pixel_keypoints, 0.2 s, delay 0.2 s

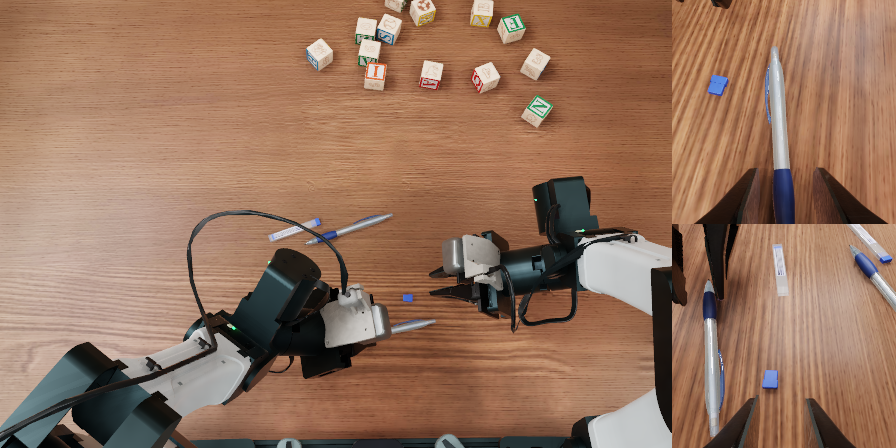R 137 79 870, -84 19 52, 0 -94 33, 24. L 38 145 866, 74 13 66, 16 92 -37, 29. Camera 898, 0 -32 -95

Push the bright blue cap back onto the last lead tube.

R692569500604617499602564501 L416617488488666494486606495
